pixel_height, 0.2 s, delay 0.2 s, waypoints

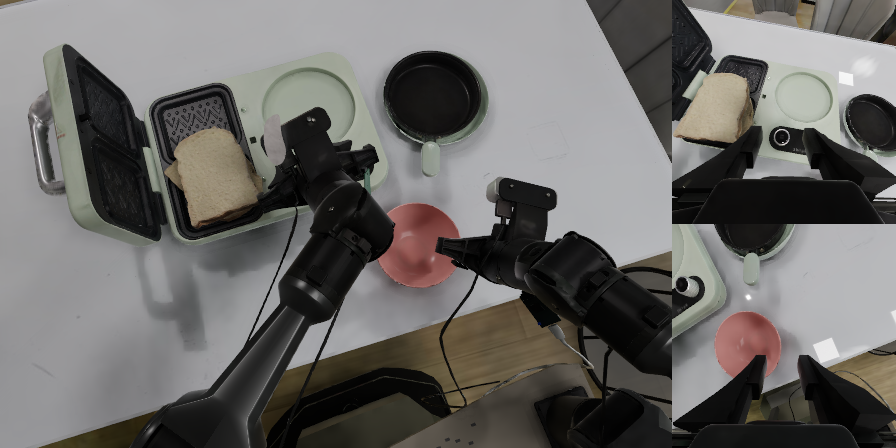R 198 650 145, -10 94 31, 97 17 -19, 36. L -38 611 260, -28 74 61, 90 -2 44, 48. Camera 763, 1 96 27, 100 -1 0

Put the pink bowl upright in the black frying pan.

R473256107498501506499 L306163152500500499501
